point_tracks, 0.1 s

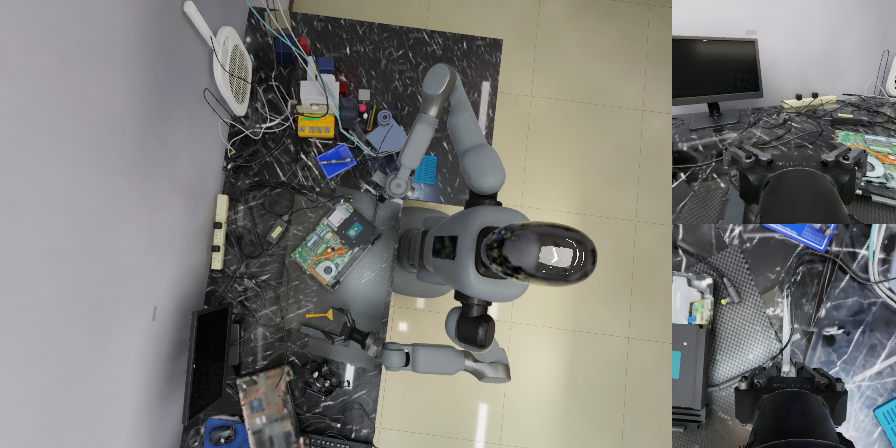R 202 -125 1420, -5 3 100, 61 -79 6, 20. L -44 375 1266, -88 -38 30, 41 -91 6, 102. Camera 1419, 0 -7 -100
0: (386.9, 192.5, 1.300)
1: (378.6, 199.6, 1.419)
2: (384.1, 192.5, 1.421)
10: (351.9, 332.9, 1.230)
11: (331.3, 304.3, 1.270)
12: (318.6, 332.7, 1.262)

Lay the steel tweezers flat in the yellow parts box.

0: (386.8, 192.8, 1.302)
1: (378.5, 200.1, 1.421)
2: (384.0, 192.9, 1.423)
